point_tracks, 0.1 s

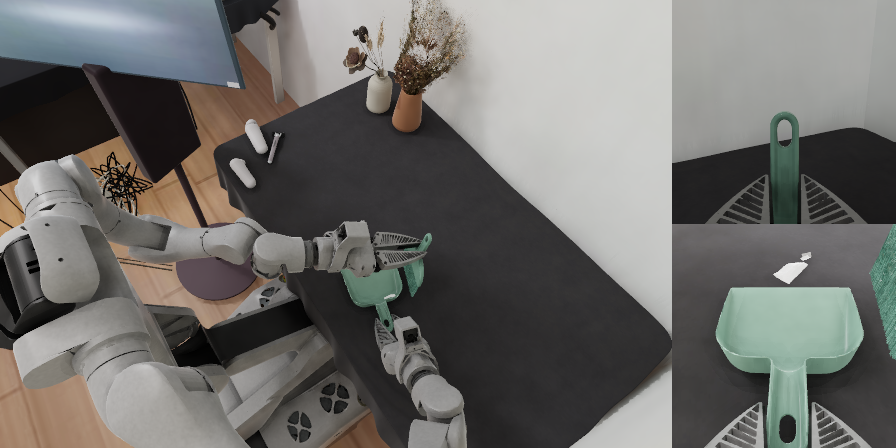R 121 237 1117, -20 -28 94, 96 -23 14, 30. L 184 57 1043, 96 -2 29, 18 84 -52, 19. Camera 1113, 0 -53 -85
0: (403.1, 348.7, 1.005)
1: (376.6, 325.0, 1.114)
2: (396.2, 319.7, 1.121)
10: (368.0, 251.3, 1.007)
11: (420.3, 256.8, 1.033)
12: (415.7, 241.9, 1.053)

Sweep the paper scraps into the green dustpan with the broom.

0: (402.2, 350.4, 1.005)
1: (381.6, 325.2, 1.116)
2: (389.5, 323.1, 1.119)
10: (367.7, 251.4, 1.009)
11: (418.7, 253.3, 1.040)
12: (416.3, 245.6, 1.050)
